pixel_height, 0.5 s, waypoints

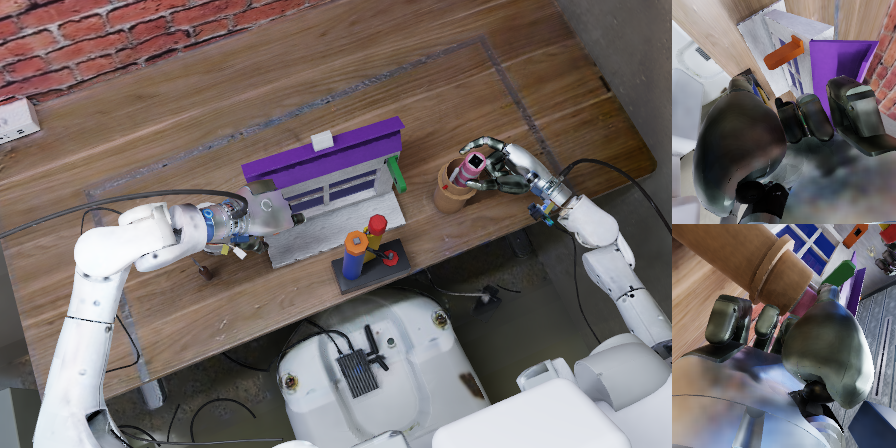R 271 1176 486, -98 -18 -10, 12 -6 -99, 57, tips 38 -128 243, 39 -197 244, 32 -140 150, 53 -143 142, 67 -149 120. L -109 1066 316, 4 100 1, 75 -4 66, 48, tips -11 138 241, -10 198 239, 4 149 142, 22 153 132, 41 163 118. Camera 1357, 0 95 30, 100 0 0

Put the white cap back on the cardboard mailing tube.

R484169174500500499503i500501500m500500500 L247230274497483496499t500500500i500500500m500500500r500500500
